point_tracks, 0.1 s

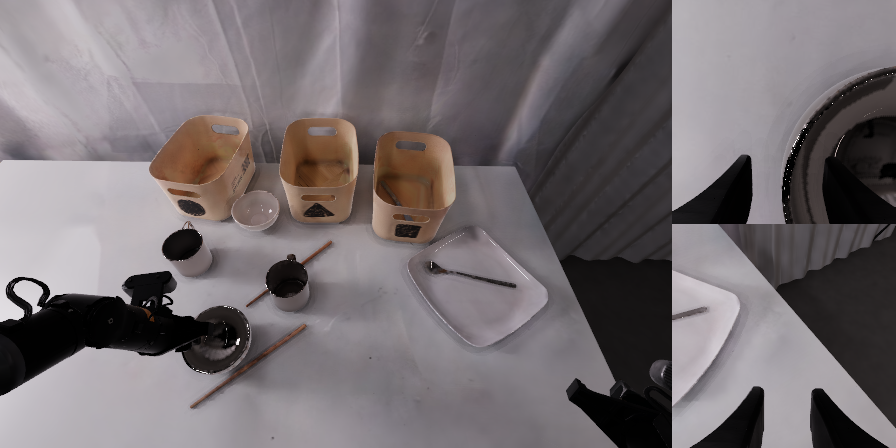R 363 213 382, 47 -10 87, 80 46 -38, 25. L -272 205 569, 10 43 90, 99 -12 -5, 36. Camera 638, 0 -61 -80
0: (685.5, 481.6, 0.277)
1: (615.3, 388.3, 0.391)
2: (659.1, 413.6, 0.374)
10: (140.6, 329.5, 0.461)
11: (199.5, 336.6, 0.567)
12: (169.1, 339.6, 0.570)

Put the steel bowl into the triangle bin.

0: (685.5, 481.6, 0.277)
1: (614.9, 388.1, 0.391)
2: (659.4, 413.8, 0.374)
10: (142.2, 331.1, 0.465)
11: (199.7, 336.9, 0.572)
12: (172.4, 340.0, 0.575)
